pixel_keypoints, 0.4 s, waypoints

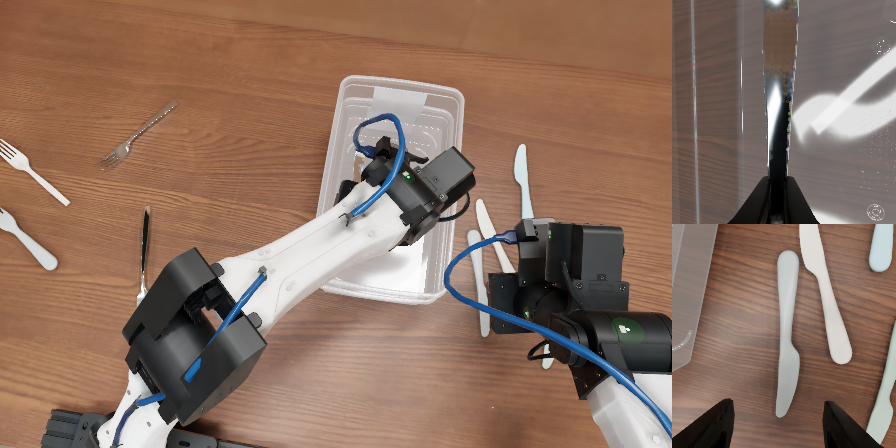R 229 88 630, -2 -5 100, 100 -5 2, 45. L 27 -25 716, -26 -11 96, 93 25 28, 8. Camera 754, 0 -31 -95

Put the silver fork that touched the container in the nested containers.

R713630500645600500697596500 L546486496534481501502467492
